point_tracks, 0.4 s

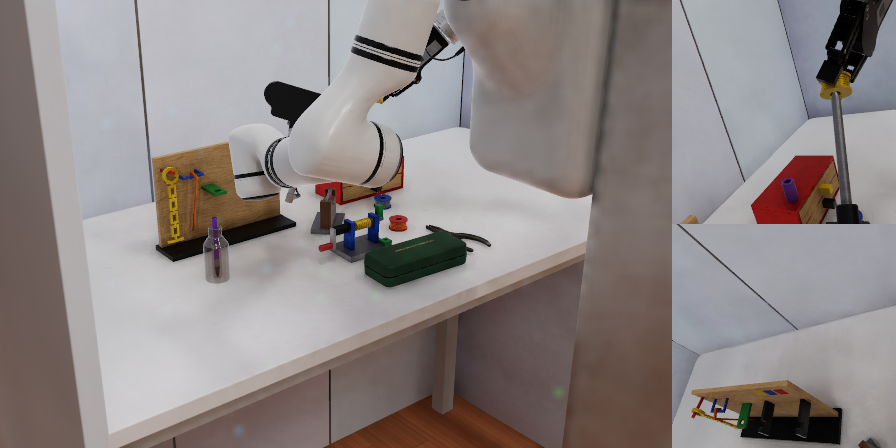R 70 -221 1421, -74 64 23, 50 29 81, 32. L -4 -103 1370, 28 -10 95, 90 38 -22, 16. Camera 578, 0 -92 -39
0: (433.6, 40.4, 1.394)
1: (370.8, 83.4, 1.401)
2: (385.4, 96.5, 1.442)
10: (310.2, 161.7, 1.256)
11: (343.5, 163.6, 1.366)
12: (323.5, 155.5, 1.374)

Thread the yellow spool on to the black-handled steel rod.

0: (430.0, 37.5, 1.380)
1: (370.0, 83.6, 1.396)
2: (375.6, 89.3, 1.412)
10: (308.1, 161.3, 1.255)
11: (336.9, 161.5, 1.368)
12: (325.6, 156.8, 1.372)
